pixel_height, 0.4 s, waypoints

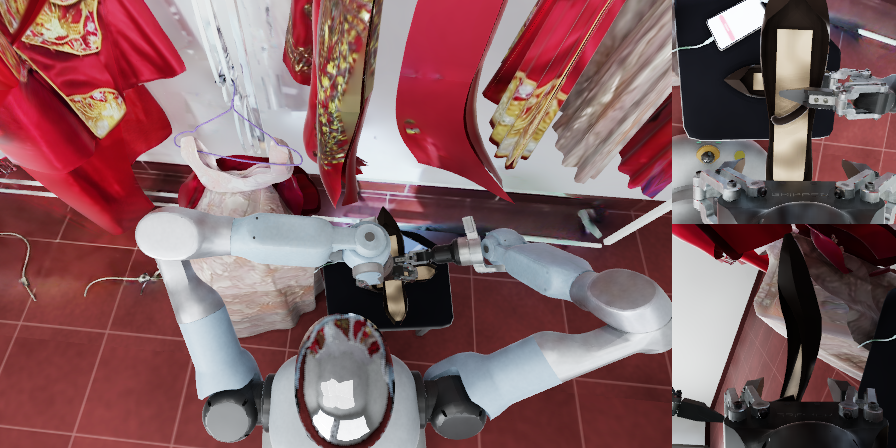R 138 1035 354, -92 39 1, 37 87 33, 71. L 131 978 270, 28 96 1, 96 -28 6, 103. Camera 1747, -1 91 41, 100 1 0

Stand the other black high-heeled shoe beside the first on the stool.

R390261711500500500459 L395291697502502502501
